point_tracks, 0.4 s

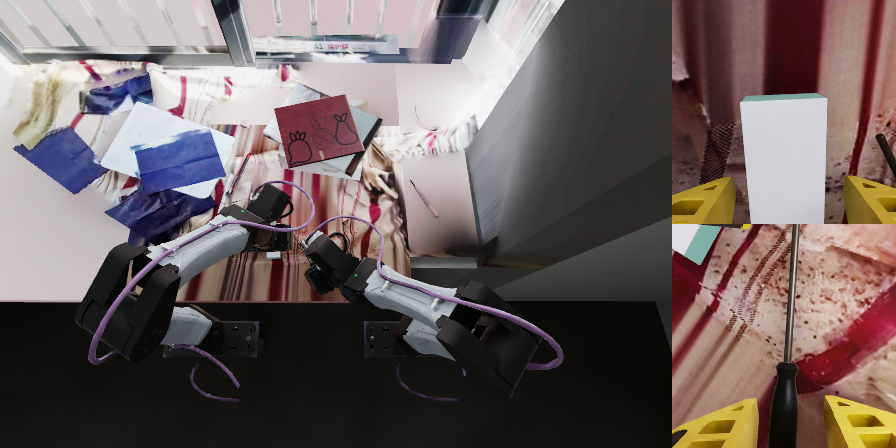R -43 114 861, -42 5 90, 77 -50 39, 30. L -157 42 887, 5 15 99, 100 -6 -5, 50. Camera 863, 2 -35 -94
0: (339.4, 274.6, 0.753)
1: (310.2, 276.0, 0.852)
2: (326.2, 264.9, 0.871)
10: (261.3, 234.8, 0.769)
11: (287.6, 239.8, 0.886)
12: (260.2, 241.4, 0.889)

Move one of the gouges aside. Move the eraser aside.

0: (339.9, 275.5, 0.757)
1: (313.8, 275.5, 0.860)
2: (325.6, 267.5, 0.874)
10: (260.9, 236.0, 0.774)
11: (284.9, 242.2, 0.890)
12: (263.0, 243.5, 0.893)
